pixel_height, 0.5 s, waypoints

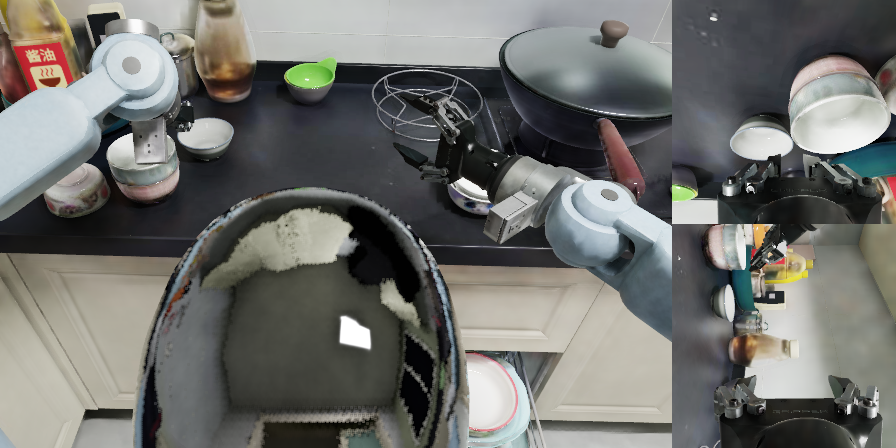R 102 420 659, -69 0 73, 1 -100 2, 80. L -264 505 756, -15 70 70, -99 -5 -16, 25. Camera 631, 2 69 72, 100 -2 0

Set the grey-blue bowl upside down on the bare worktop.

R394117213502499499499 L170129126500500501499
